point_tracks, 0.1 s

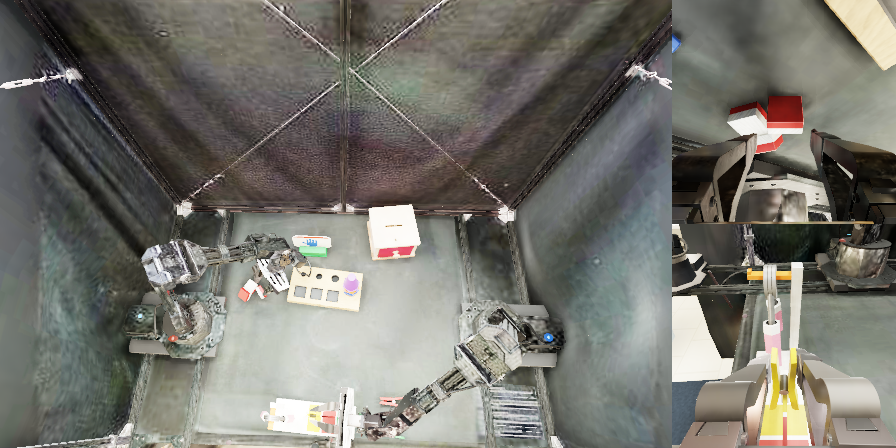R -57 506 997, -93 8 35, 10 -89 45, 19. L -240 204 1223, -39 62 68, 55 75 -38, 45. Camera 1239, -1 -44 -90
0: (357.6, 420.8, 0.955)
1: (313.3, 424.2, 0.989)
2: (315.1, 407.8, 1.006)
10: (271.7, 266.7, 1.142)
11: (266.5, 295.3, 1.211)
12: (256.9, 279.0, 1.235)

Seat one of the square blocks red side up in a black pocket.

0: (357.4, 420.9, 0.960)
1: (314.0, 420.1, 0.999)
2: (314.9, 411.7, 1.007)
10: (271.6, 266.7, 1.141)
11: (266.4, 295.3, 1.211)
12: (256.8, 278.9, 1.235)
